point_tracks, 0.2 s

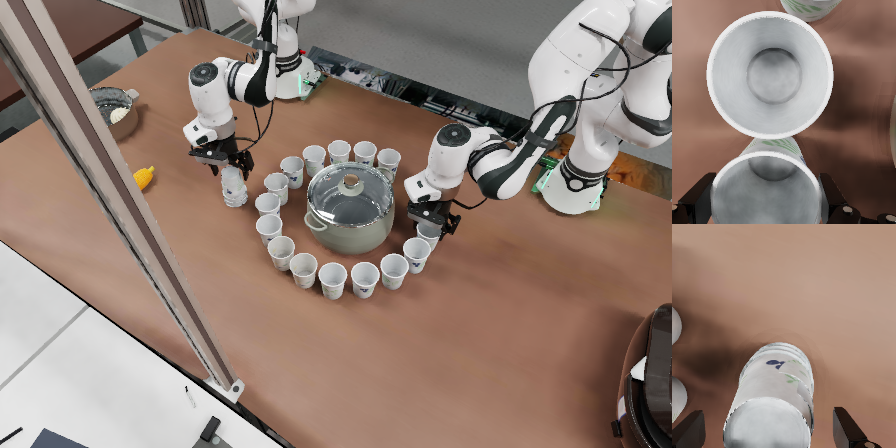R -310 -142 1355, 0 60 80, -98 -16 13, 89. L 257 21 1260, 1 60 80, -87 -40 31, 72. Camera 1090, -1 -61 -80
0: (223.6, 146.5, 1.259)
1: (249.3, 179.0, 1.348)
2: (214.4, 173.6, 1.362)
10: (436.0, 203.8, 1.164)
11: (413.6, 224.9, 1.274)
12: (444.4, 238.2, 1.246)

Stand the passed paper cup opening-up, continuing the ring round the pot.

0: (223.6, 146.5, 1.259)
1: (248.7, 178.8, 1.348)
2: (215.0, 173.7, 1.362)
10: (436.0, 203.8, 1.164)
11: (419.2, 227.3, 1.269)
12: (438.5, 235.6, 1.251)
